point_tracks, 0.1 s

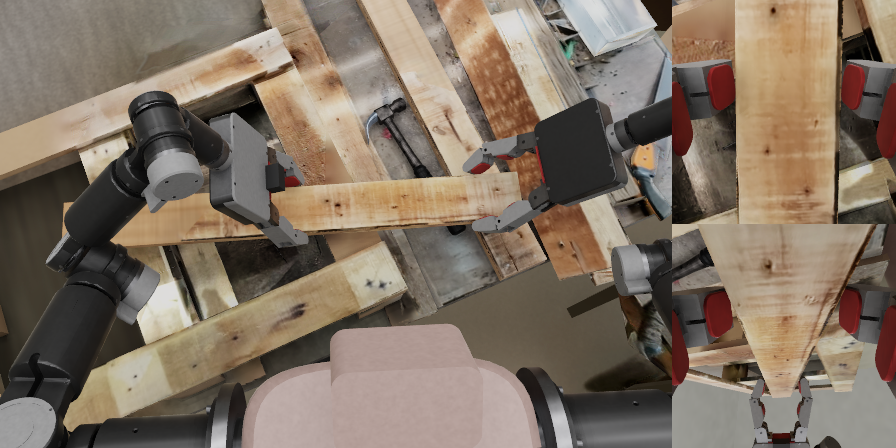R 256 -52 1118, -64 30 71, 8 94 -33, 82. L -72 -27 1115, 36 26 90, 4 95 -29, 83. Camera 1213, -1 -31 -95
0: (532.3, 172.5, 1.033)
1: (471.3, 170.4, 1.135)
2: (479.8, 222.2, 1.101)
10: (266.2, 188.6, 1.007)
11: (297.2, 236.1, 1.100)
12: (295.8, 182.8, 1.130)

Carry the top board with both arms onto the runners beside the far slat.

0: (523.9, 172.0, 1.034)
1: (465.7, 182.1, 1.127)
2: (469.8, 208.6, 1.110)
10: (257.5, 186.9, 1.009)
11: (289.1, 221.6, 1.108)
12: (288.4, 194.0, 1.124)
